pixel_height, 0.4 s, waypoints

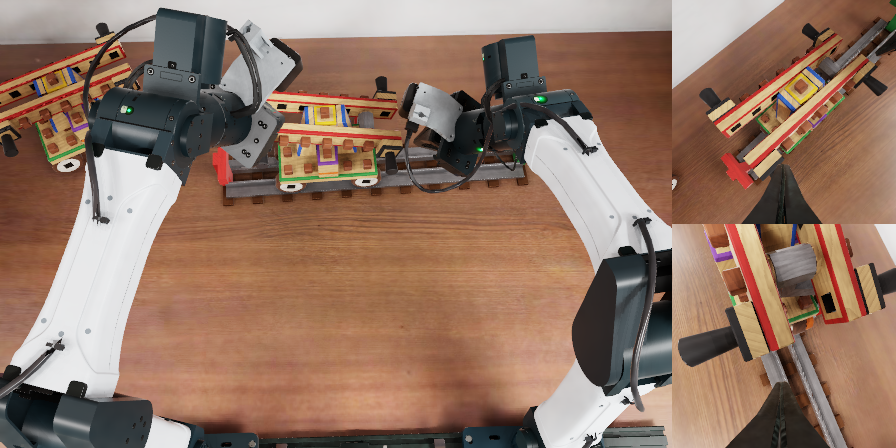R 123 729 405, -55 78 30, 32 -13 94, 0. L -93 599 368, 32 79 52, 78 8 -62, 0. Camera 898, -1 94 35, 100 1 0

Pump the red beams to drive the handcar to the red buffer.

R421140171505498504500 L265117298500500500500
